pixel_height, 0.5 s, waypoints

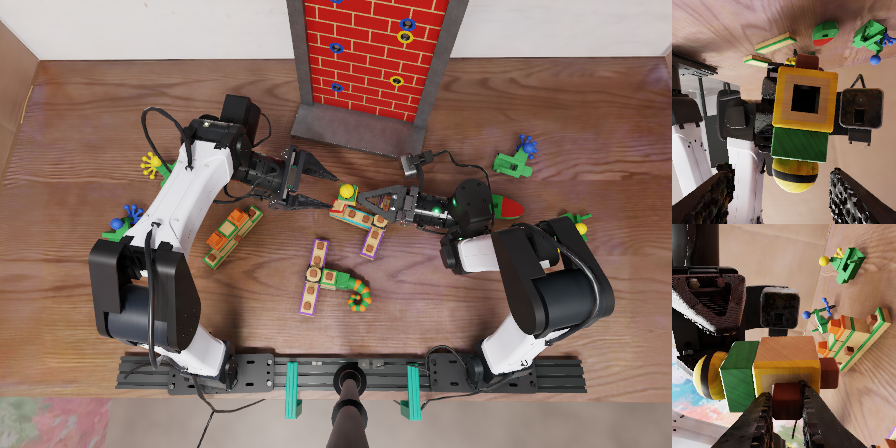R 46 705 302, -98 1 20, 6 97 25, 13. L -21 663 299, 89 44 -11, 19 -16 97, 44. Camera 873, -1 94 34, 100 1 0

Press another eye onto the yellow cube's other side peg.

R365198168562500487487 L235241169537513560507
